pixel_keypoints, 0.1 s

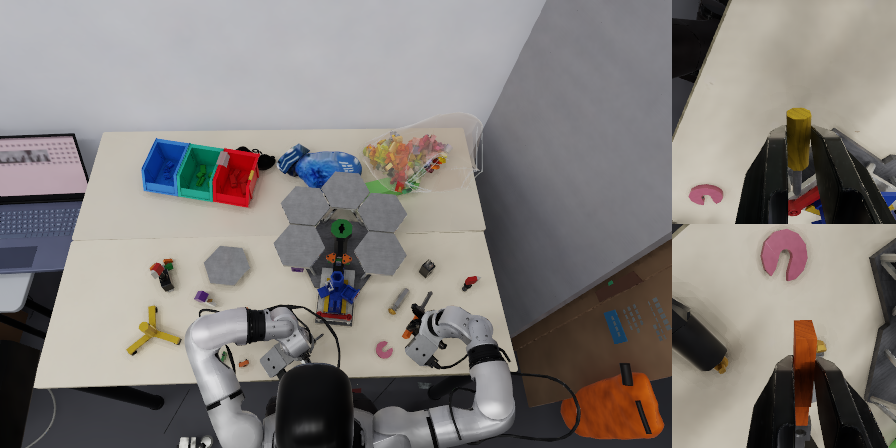R 178 249 1008, -38 31 87, -75 -65 -9, 10. L -73 290 1009, 6 35 94, -57 -76 32, 12. Camera 1102, 1 -47 -88

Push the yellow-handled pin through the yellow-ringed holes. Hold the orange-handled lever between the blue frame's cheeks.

R597657490566667487560660486 L457675496464671497467682502
